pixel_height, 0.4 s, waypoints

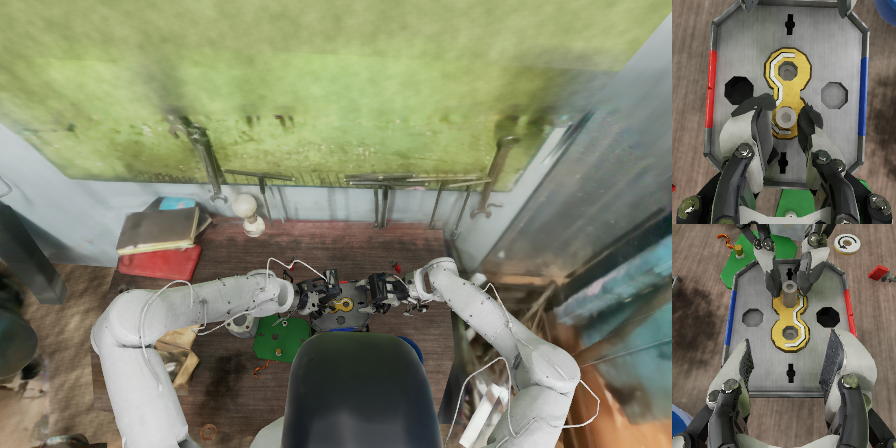R 90 1072 352, -90 44 -9, -10 -1 99, 58. L 10 1095 346, 70 71 12, 17 0 -99, 17. Camera 1211, 2 87 49, 100 -2 0

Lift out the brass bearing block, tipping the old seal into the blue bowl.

R359300140500500500501 L331301143501500499483
